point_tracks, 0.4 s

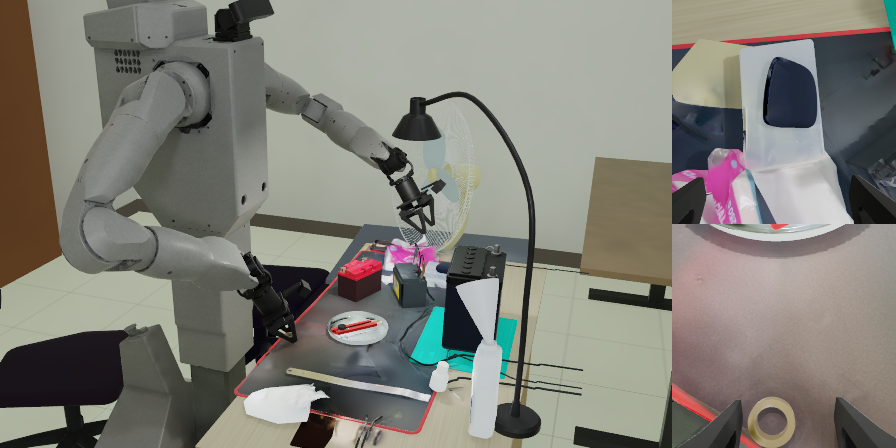R -112 270 1834, 48 77 41, 21 36 -91, 49. L 259 6 2115, 48 88 5, -45 30 -84, 75. Camera 896, 0 -94 -34
0: (265.0, 298.2, 1.784)
1: (288.4, 327.0, 1.865)
2: (292.8, 340.7, 1.803)
10: (407.1, 188.8, 2.109)
11: (421.1, 231.1, 2.075)
12: (432.8, 221.1, 2.155)

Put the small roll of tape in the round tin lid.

0: (264.4, 298.5, 1.786)
1: (288.1, 328.4, 1.861)
2: (291.5, 339.0, 1.813)
10: (406.3, 189.8, 2.110)
11: (420.2, 232.0, 2.076)
12: (432.0, 222.0, 2.156)
